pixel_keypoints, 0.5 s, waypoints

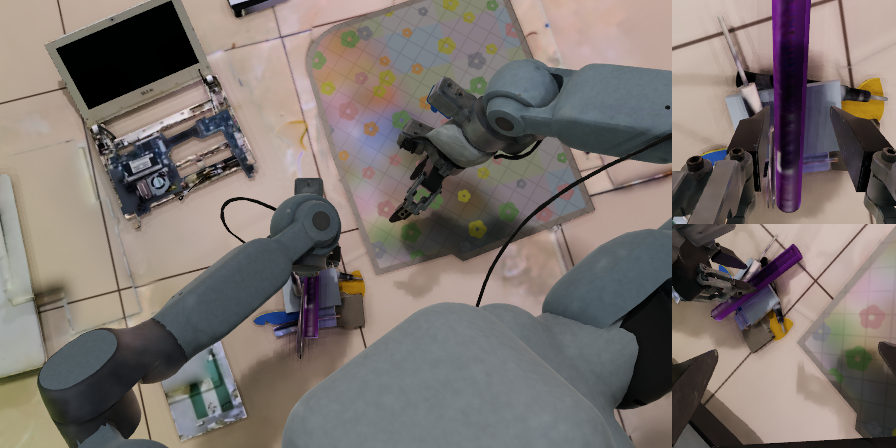R 104 -39 1299, -47 44 76, 38 -68 63, 101. L -37 70 1403, 1 22 98, 100 0 -1, 39. Camera 1467, 0 -20 -98

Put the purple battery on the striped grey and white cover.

R607408500552502500577427500 L475545526492564524462563524
